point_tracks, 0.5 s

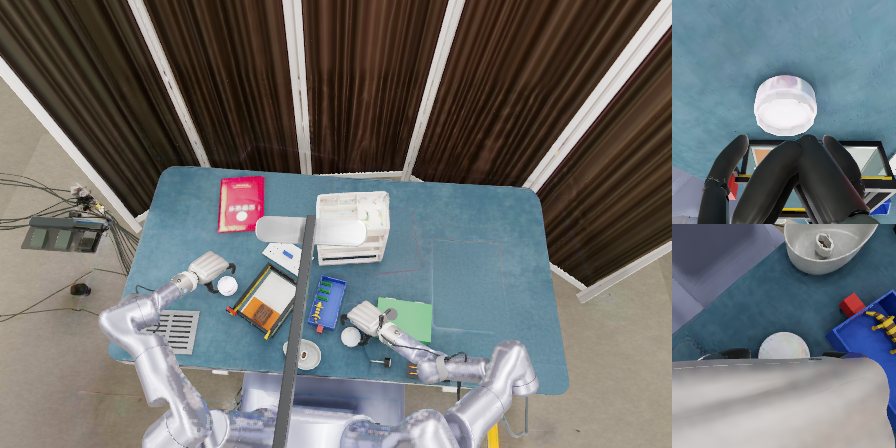R 50 328 1263, -44 70 57, -66 -68 33, 68, tips -18 87 127, -32 139 145, -31 74 86, -43 74 67, -58 71 57. L -352 180 1319, 39 65 66, 56 -73 40, 64, tips 25 86 130, 45 136 145, 34 77 77, 47 83 63, 62 81 51. Camera 1320, 1 -45 -89
0: (372.0, 309.9, 1.195)
1: (362.6, 344.4, 1.248)
2: (343.0, 322.2, 1.277)
3: (-0.018, 0.087, 0.127)
4: (-0.032, 0.139, 0.145)
5: (-0.031, 0.074, 0.086)
6: (-0.043, 0.074, 0.067)
7: (-0.058, 0.071, 0.057)
10: (201.2, 258.5, 1.240)
11: (232.7, 270.9, 1.335)
12: (215.0, 291.9, 1.302)
13: (0.025, 0.086, 0.130)
14: (0.045, 0.136, 0.145)
15: (0.034, 0.077, 0.077)
16: (0.047, 0.083, 0.063)
17: (0.062, 0.081, 0.051)

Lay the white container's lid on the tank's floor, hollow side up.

0: (371.4, 310.1, 1.195)
1: (362.6, 345.4, 1.247)
2: (341.9, 321.8, 1.278)
3: (-0.017, 0.088, 0.127)
4: (-0.032, 0.138, 0.145)
10: (201.2, 258.6, 1.240)
11: (233.3, 270.2, 1.336)
12: (214.4, 292.7, 1.301)
13: (0.025, 0.086, 0.129)
14: (0.045, 0.135, 0.145)
